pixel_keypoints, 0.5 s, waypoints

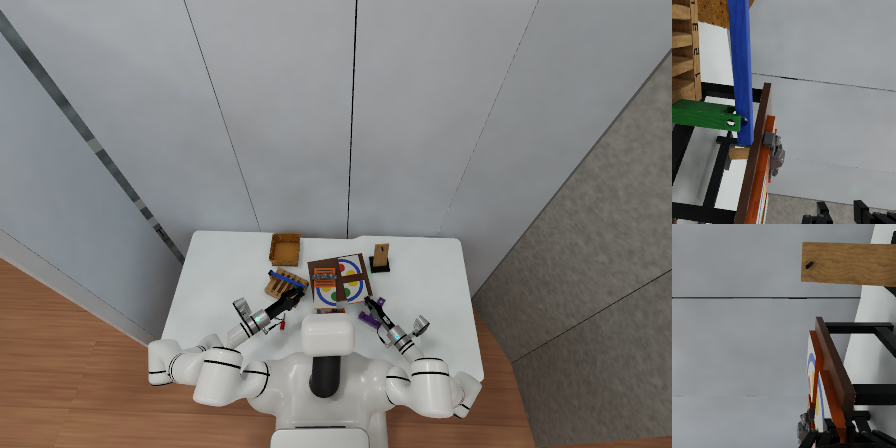R 114 278 1326, -60 -67 44, 0 55 83, 11. L -124 237 1262, 78 -50 39, -6 -67 -74, 27. Camera 1384, -1 -55 -83

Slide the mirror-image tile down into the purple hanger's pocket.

R553656496532613492532619501 L436632500464595497465608503
